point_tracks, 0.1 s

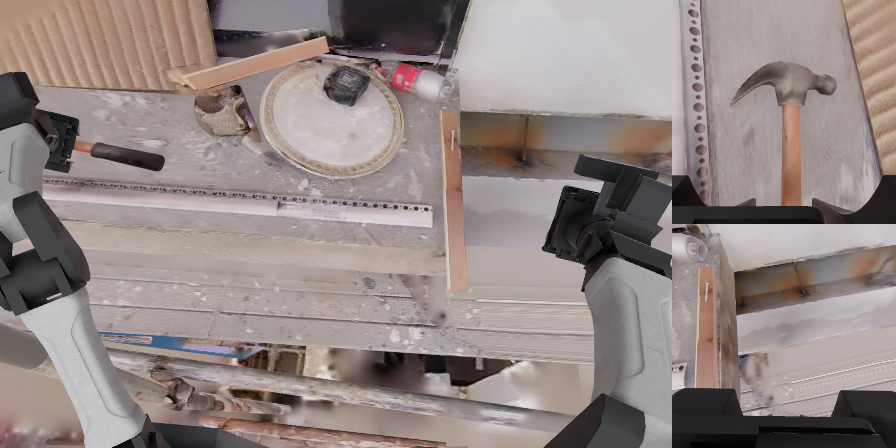R 352 26 758, 17 -26 95, 97 24 -10, 26. L -521 -151 947, -43 -8 90, 21 -98 1, 52. Camera 813, 1 -46 -89
0: (583.1, 266.5, 0.644)
1: (543.7, 236.7, 0.760)
2: (573.2, 243.7, 0.755)
10: (67.9, 143.6, 0.839)
11: (76.5, 129.8, 0.947)
12: (68.8, 165.6, 0.947)

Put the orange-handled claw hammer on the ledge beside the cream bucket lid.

0: (583.0, 266.2, 0.644)
1: (543.7, 236.6, 0.760)
2: (573.1, 243.6, 0.755)
10: (71.2, 142.9, 0.852)
11: (79.1, 130.4, 0.960)
12: (71.5, 163.4, 0.959)
